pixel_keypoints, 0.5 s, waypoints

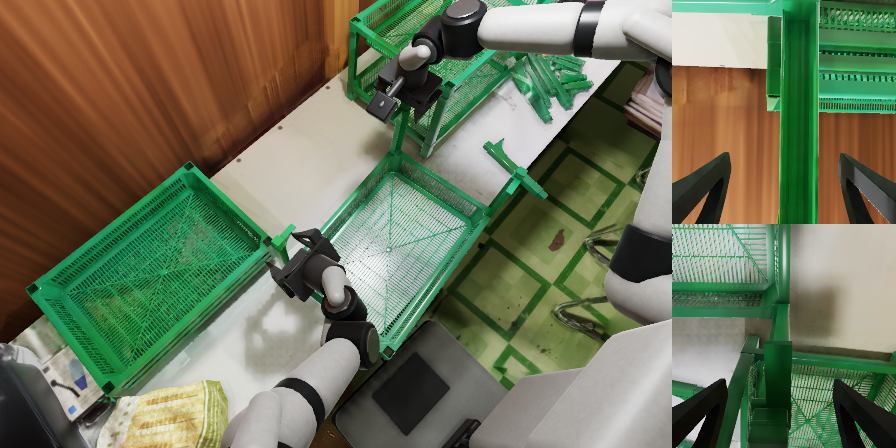R 136 -231 829, 2 40 92, -78 -57 26, 67. L -95 50 755, -68 -30 67, -63 72 -31, 68. Camera 861, 0 -40 -92

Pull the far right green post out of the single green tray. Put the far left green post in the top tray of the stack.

R576262498577338505558321492 L490580500439557508456528492
